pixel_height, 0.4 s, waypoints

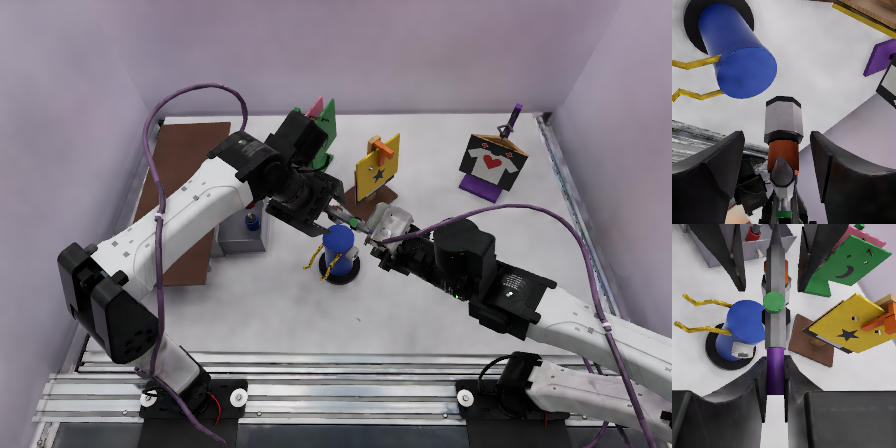R 56 595 363, -72 26 64, 48 -47 74, 13. L -25 610 417, 26 90 34, 49 -43 76, 56. Camera 827, -2 84 54, 100 3 0

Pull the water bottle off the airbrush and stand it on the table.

R377235232499501500487 L332212215503500498501
